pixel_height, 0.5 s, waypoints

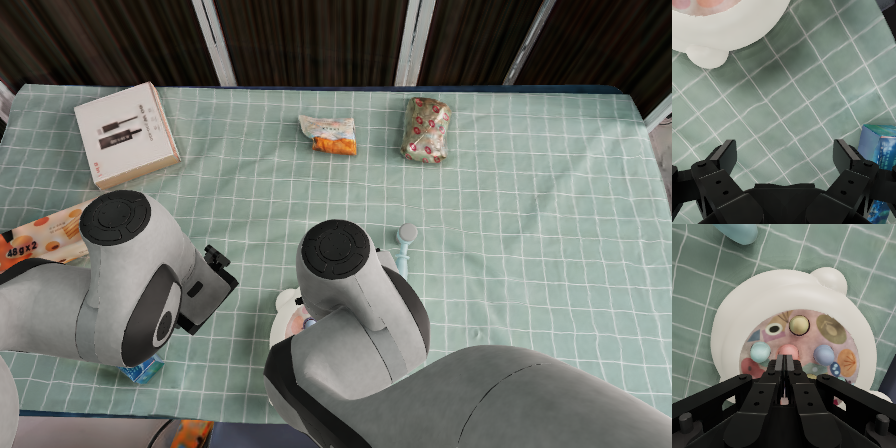R -2 770 164, 0 100 0, 29 0 -96, 1. L -223 761 192, 0 100 -1, -61 -1 -79, 85. Camera 873, 0 92 40, 100 0 0

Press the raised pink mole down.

R336319102500502500499 L199299112501498500499
